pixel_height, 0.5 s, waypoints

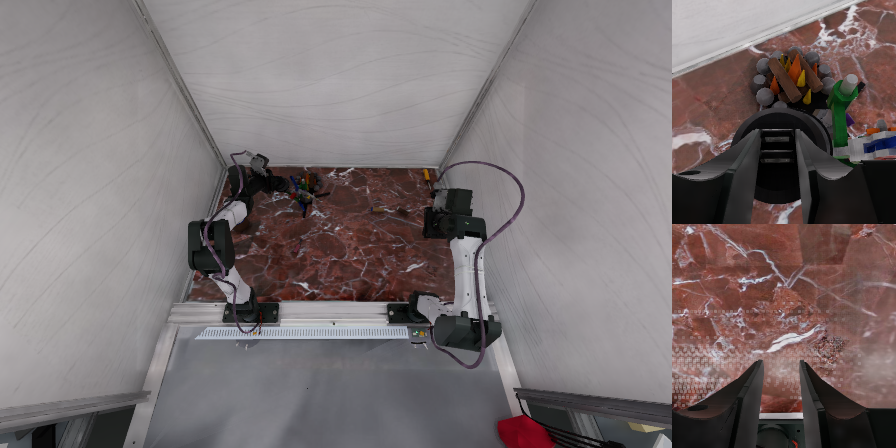R 334 735 411, 0 82 57, 100 -1 0, 25. L -240 772 679, 51 23 83, 86 -5 -51, 23. Camera 964, 1 86 51, 100 -1 0

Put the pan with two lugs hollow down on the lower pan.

R429231229500500500501 L277177197503501499477
